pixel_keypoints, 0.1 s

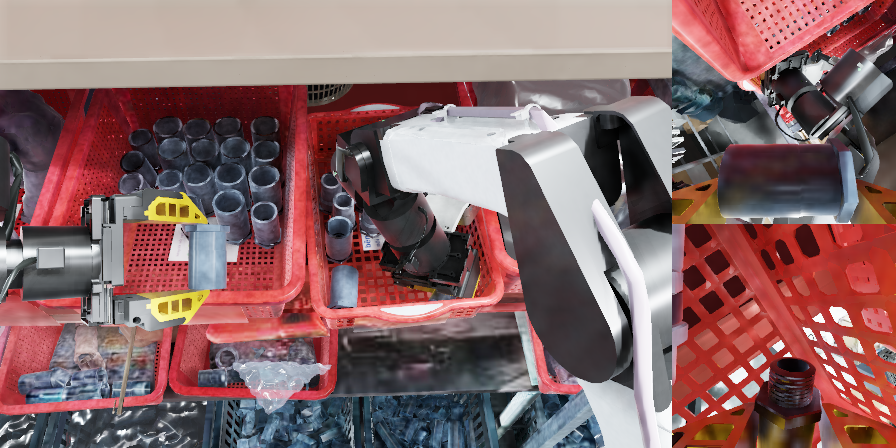R 133 74 672, 43 53 73, 82 11 -56, 29. L -126 29 491, 85 0 53, -2 -100 3, 56. Camera 616, 0 -58 -82

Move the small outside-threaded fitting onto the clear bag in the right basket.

R572509451587574463621581471 L206558500358495499359604500
